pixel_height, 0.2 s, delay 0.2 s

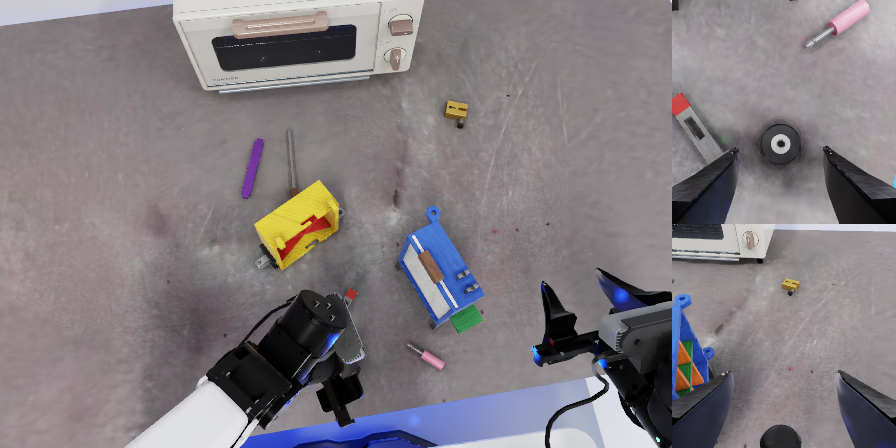R 275 573 136, -20 48 85, 97 0 23, 64. L 11 723 74, 45 87 19, 38 0 -92, 52. Camera 764, 0 94 34, 100 0 0

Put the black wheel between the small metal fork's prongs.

R574284191500500500499 L350352024501487500501
